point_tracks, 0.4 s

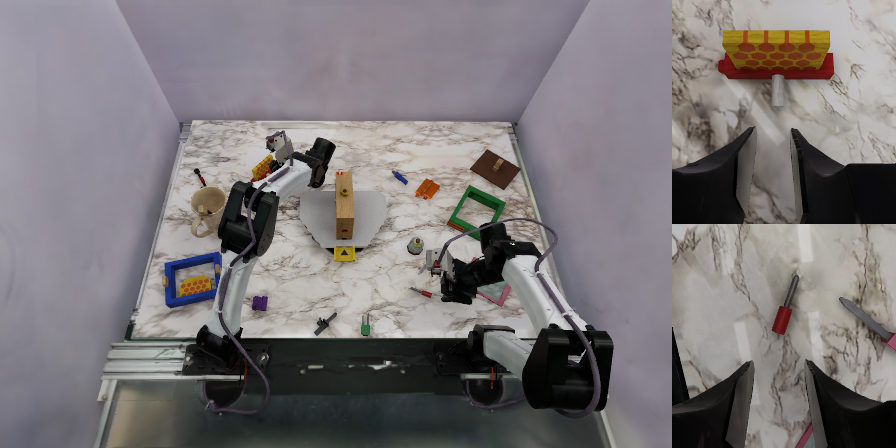R 272 166 937, -61 34 71, 10 -87 49, 42. L -168 -140 1118, -69 -22 69, 62 -68 39, 27. Camera 951, 1 -50 -87
0: (486.7, 278.7, 0.851)
1: (444.3, 301.5, 0.921)
2: (443.2, 278.2, 0.952)
10: (305.2, 183.5, 1.035)
11: (285.4, 172.6, 1.127)
12: (274.8, 182.6, 1.109)

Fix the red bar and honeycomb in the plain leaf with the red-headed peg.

0: (481.1, 280.1, 0.863)
1: (439.6, 302.3, 0.934)
2: (438.8, 279.3, 0.964)
10: (305.1, 182.9, 1.033)
11: (285.5, 172.0, 1.126)
12: (274.7, 182.1, 1.107)
